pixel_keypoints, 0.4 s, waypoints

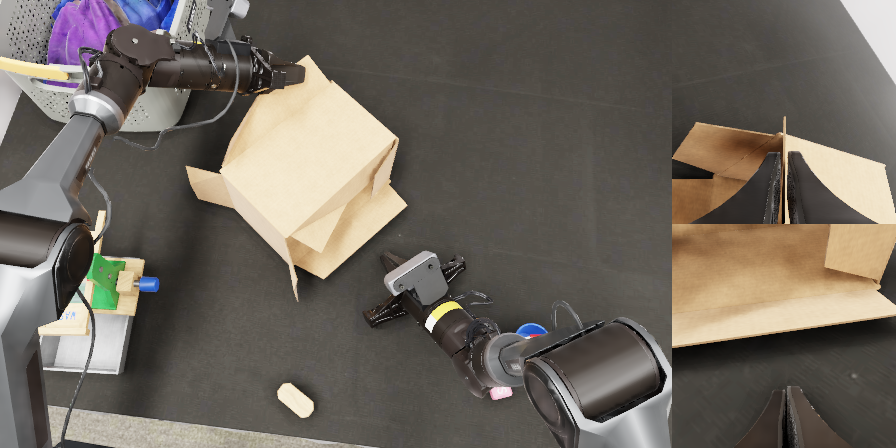R 79 57 884, -47 -51 72, 85 -49 21, 0. L -56 -206 807, 82 -8 57, 56 35 -75, 3. Camera 854, 0 -36 -93

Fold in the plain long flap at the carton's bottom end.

R599624492545551487559539488 L377263499463276502456273498
